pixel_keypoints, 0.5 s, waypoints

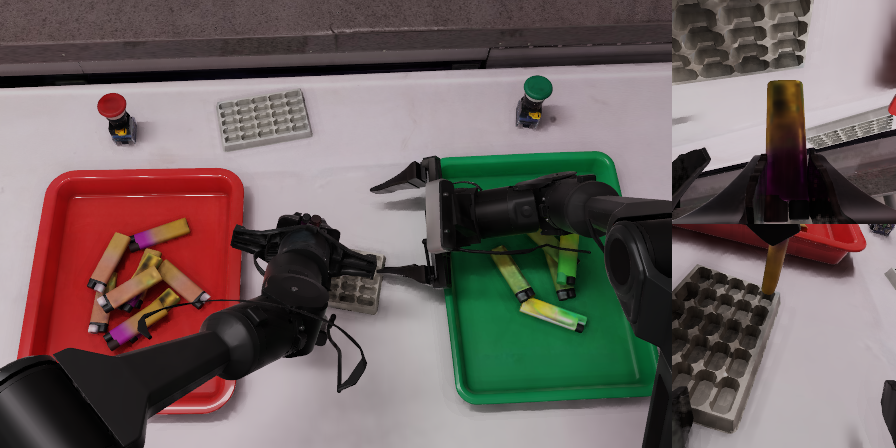R 59 7 925, -88 14 45, -5 -98 20, 100. L -32 5 867, 4 -36 93, -97 -24 -5, 22. Camera 871, 0 -43 -90

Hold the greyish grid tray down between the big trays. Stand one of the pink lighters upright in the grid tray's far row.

R638491503551586504544443506 L462573512457509511483517511
